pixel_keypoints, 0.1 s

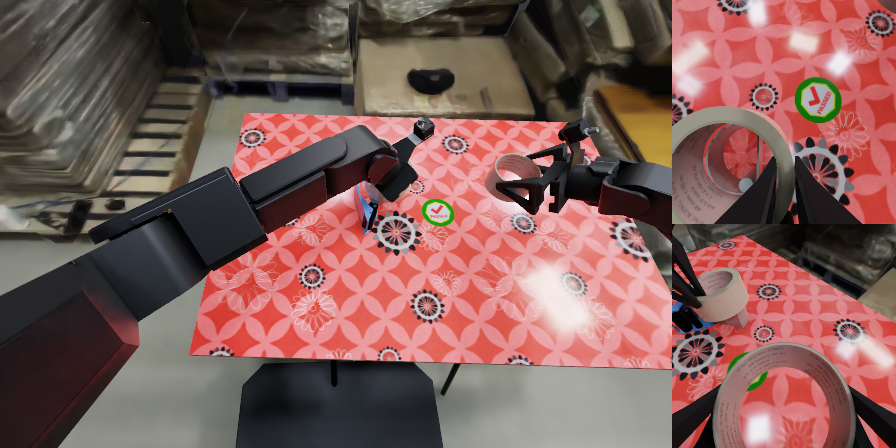R 333 -93 559, -62 -26 74, 69 -62 37, 82. L 131 -81 595, 52 17 84, 53 71 -47, 14. Base. Camera 576, 2 -49 -87

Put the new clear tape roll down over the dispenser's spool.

R757441500668439514684413486 L543411504571445509564436498 B500500500
